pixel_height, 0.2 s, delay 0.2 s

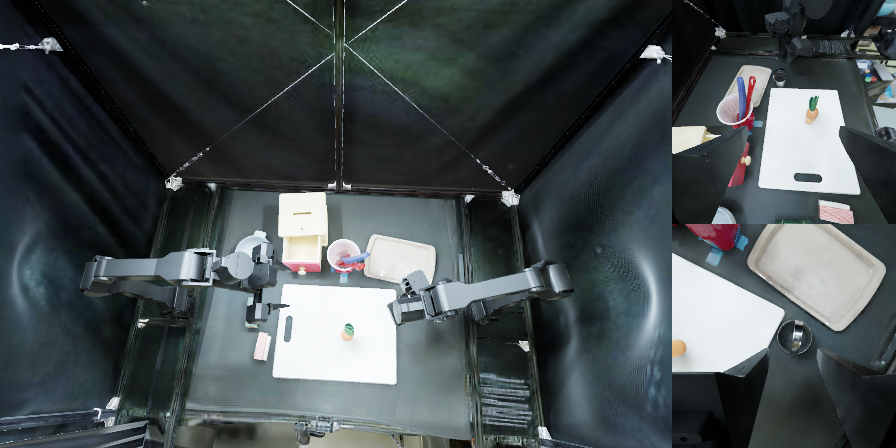R 214 1122 238, -14 95 29, 91 1 40, 44. L -131 956 233, 77 64 -1, -1 0 -100, 85. Camera 1250, -1 92 39, 100 1 0

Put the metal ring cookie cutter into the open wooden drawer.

R414299124500502500500 L286287294
